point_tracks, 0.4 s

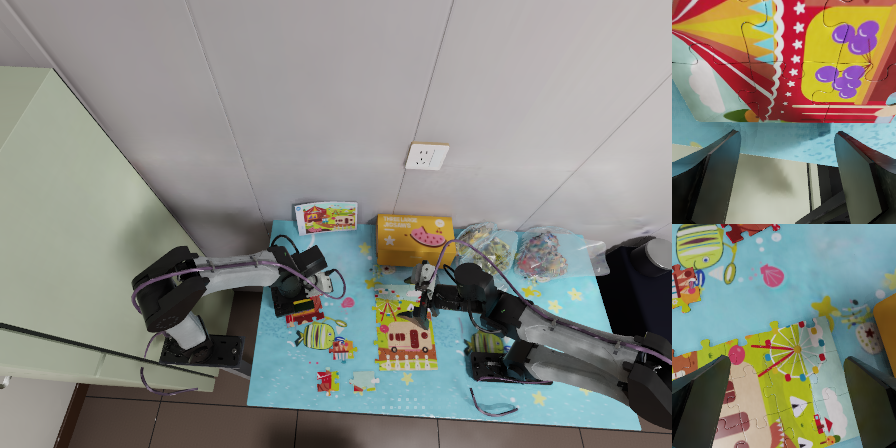R 174 187 904, -87 0 50, 27 -85 46, 87. L -151 211 997, 1 46 89, 22 87 -45, 72. Camera 1001, 1 -47 -88
0: (453.7, 303.3, 0.844)
1: (400.9, 318.3, 0.880)
2: (408.6, 278.4, 0.928)
10: (274.6, 286.5, 0.891)
11: (284.3, 315.6, 0.977)
12: (279.3, 284.0, 1.018)

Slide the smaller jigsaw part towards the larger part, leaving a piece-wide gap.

10: (277.8, 288.0, 0.898)
11: (285.7, 317.5, 0.983)
12: (281.1, 285.9, 1.025)
